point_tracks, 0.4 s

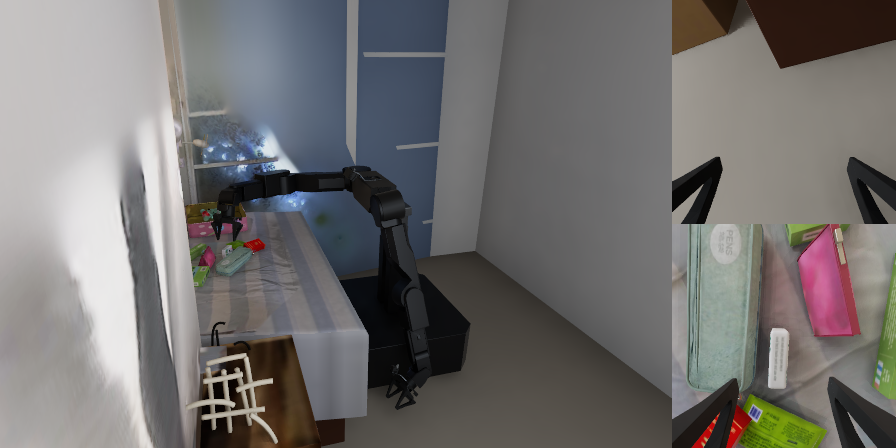R -457 58 1763, -7 100 3, -98 -8 20, 69. L 231 711 1702, -71 69 -15, -24 -4 97, 99. Base. Camera 796, 0 -93 -37
0: (228.2, 209.2, 1.759)
1: (236.3, 238.9, 1.754)
2: (216.5, 237.1, 1.771)
10: (413.8, 378.6, 1.721)
11: (388.0, 394.4, 1.760)
12: (399.1, 407.5, 1.645)
base: (0.000, 0.000, 0.000)

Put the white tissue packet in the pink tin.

0: (228.0, 209.6, 1.758)
1: (232.3, 239.0, 1.754)
2: (219.4, 237.7, 1.767)
10: (413.8, 378.6, 1.721)
11: (388.1, 394.4, 1.760)
12: (399.1, 407.5, 1.645)
